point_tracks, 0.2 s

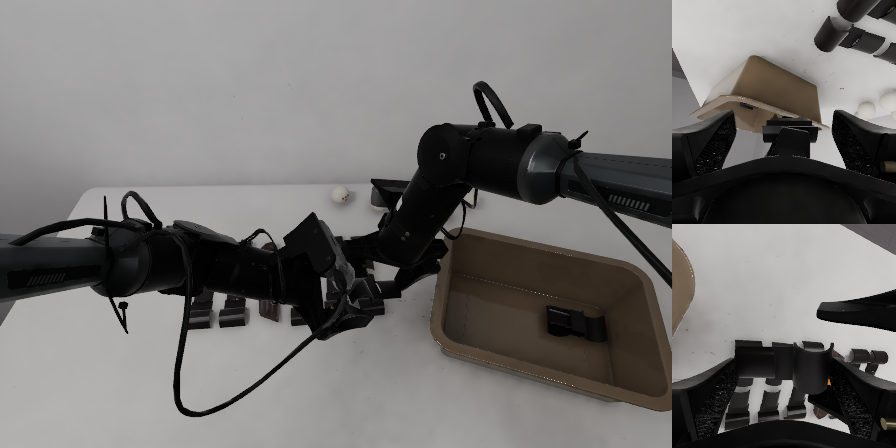R 54 80 523, -31 68 67, -91 -1 -41, 79. L 19 93 509, 77 28 57, -33 -60 73, 79. Camera 586, -2 -66 -75
0: (413.5, 222.5, 0.443)
1: (405.1, 279.8, 0.543)
2: (342.6, 283.8, 0.503)
10: (272.5, 275.8, 0.440)
11: (338.0, 268.2, 0.545)
12: (364.2, 322.6, 0.473)

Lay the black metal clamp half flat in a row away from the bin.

0: (413.7, 222.2, 0.441)
1: (401.5, 279.5, 0.540)
2: (346.1, 283.4, 0.503)
10: (273.5, 272.2, 0.440)
11: (339.2, 263.5, 0.544)
12: (365.9, 318.7, 0.472)
